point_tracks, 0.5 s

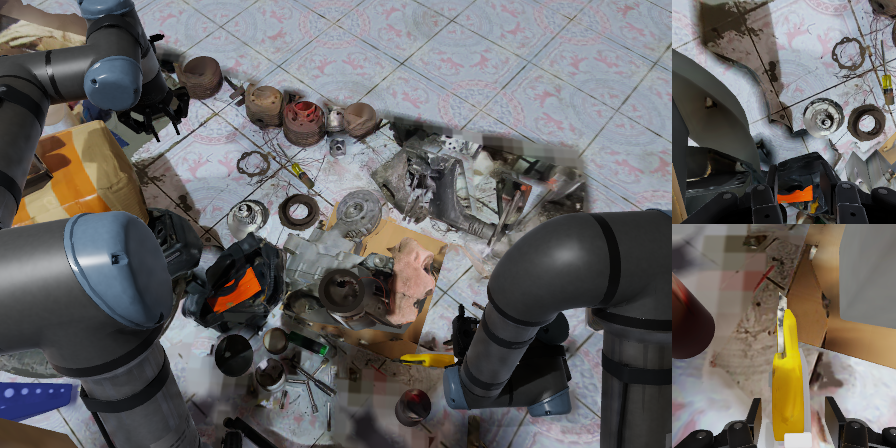R 264 307 1192, -42 40 82, 6 -89 46, 54. L -343 -186 1032, 1 48 88, 91 -37 19, 38. Camera 1254, 0 -47 -89
0: (482.7, 345.1, 1.094)
1: (449.8, 371.6, 1.175)
2: (448.4, 339.9, 1.209)
10: (146.3, 89.8, 0.927)
11: (180.2, 127.1, 1.038)
12: (152.1, 136.8, 1.027)

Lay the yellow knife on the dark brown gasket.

0: (479.5, 348.1, 1.115)
1: (447.5, 374.1, 1.196)
2: (446.1, 342.7, 1.230)
10: (146.5, 89.8, 0.927)
11: (180.1, 127.2, 1.038)
12: (152.3, 136.8, 1.027)
